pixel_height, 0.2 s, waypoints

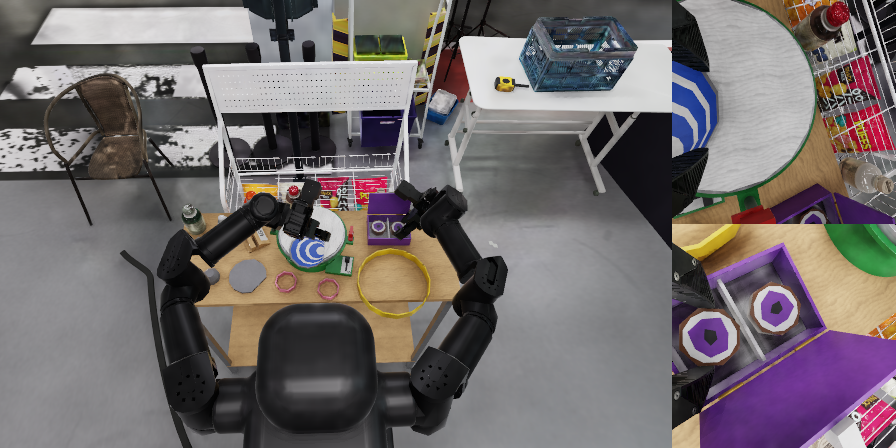R 232 1223 778, -37 91 21, 49 0 87, 52. L -64 1134 700, 15 91 38, 94 0 -35, 70. Camera 1361, 1 84 55, 100 -1 0

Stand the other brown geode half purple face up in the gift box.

R400228138500500500493 L314234228500500500499
